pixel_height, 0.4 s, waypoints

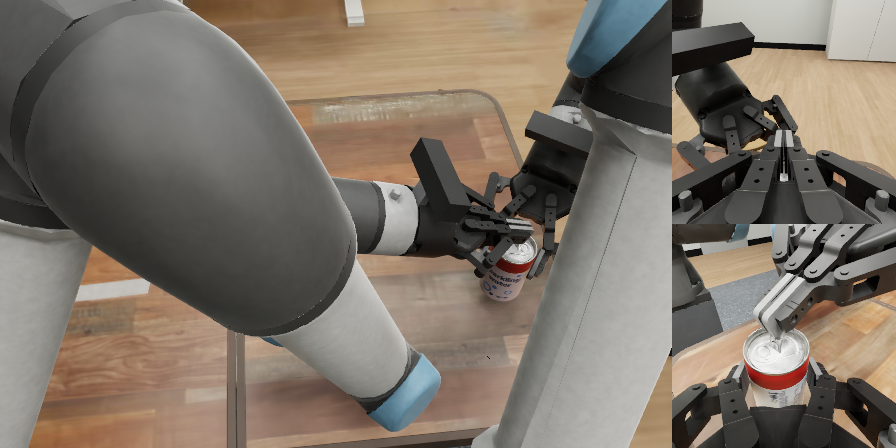R 217 656 457, -47 46 -76, -85 0 52, 50. L 206 593 449, 90 39 20, 22 -1 -97, 1. Camera 740, 0 79 61, 100 0 0

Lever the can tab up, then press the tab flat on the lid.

R512256084500500500460 L502239136500500500499
